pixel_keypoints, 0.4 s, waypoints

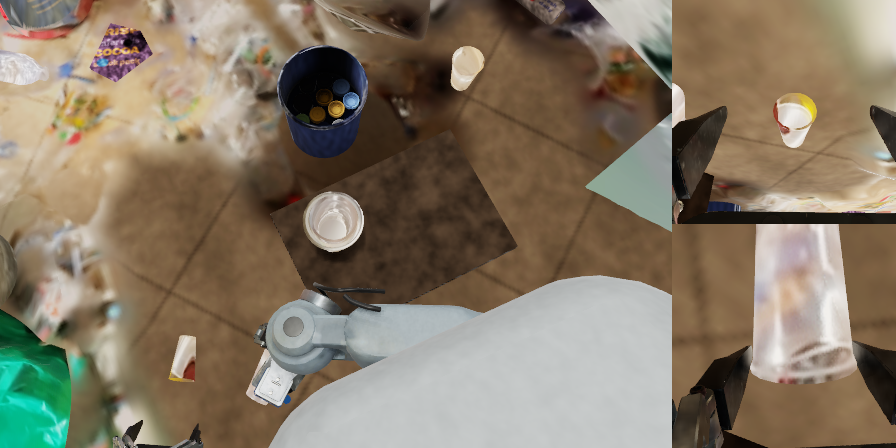R -90 218 1158, -16 23 96, -87 -49 -3, 66. L -269 324 1082, 3 -23 97, -100 -6 1, 90. Camera 1207, 0 -26 -97

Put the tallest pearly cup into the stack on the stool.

R458677458466697465425658459 L313859500300795500370802500
